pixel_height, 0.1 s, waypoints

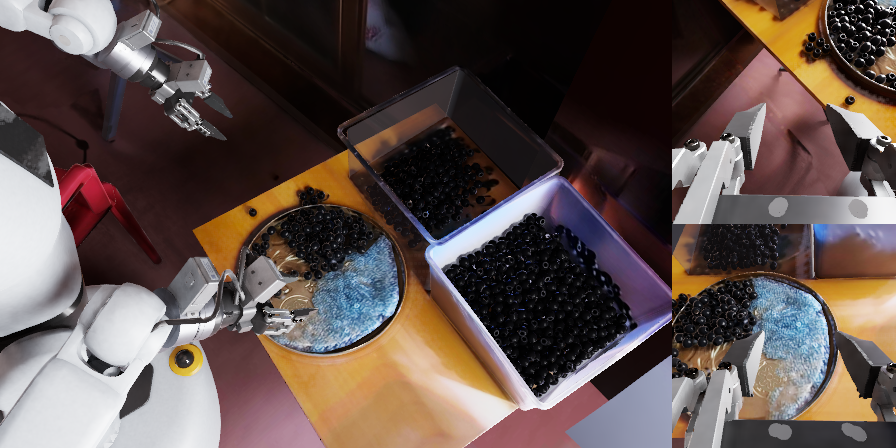R -50 865 382, 67 63 40, 52 -1 -86, 60. L -201 870 719, 63 77 -7, -15 3 -99, 51. Camera 1018, 0 86 51, 100 0 0

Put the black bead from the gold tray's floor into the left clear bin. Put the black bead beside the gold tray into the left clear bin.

R291286145495498508486 L221142132501508508483
